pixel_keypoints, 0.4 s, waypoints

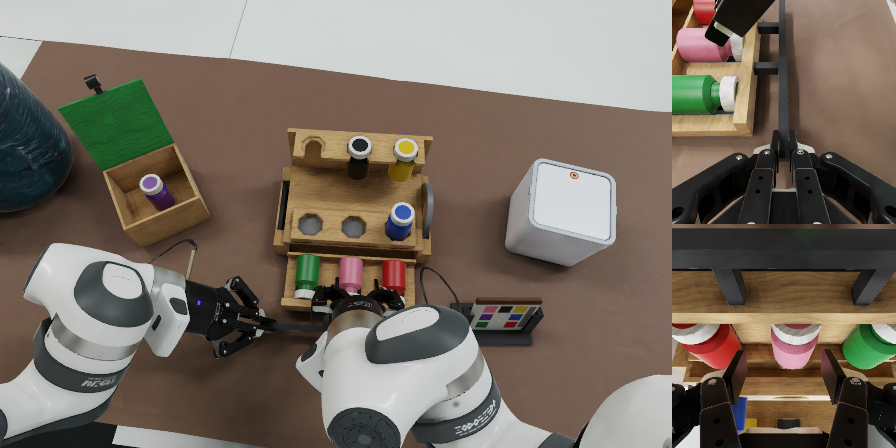R 35 104 737, 3 -28 96, -100 -6 1, 63. L -117 173 732, 73 34 59, -7 90 -43, 11. Camera 777, 1 -42 -91

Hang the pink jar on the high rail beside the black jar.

R515625546539581540490577540 L368628500430660503432642497
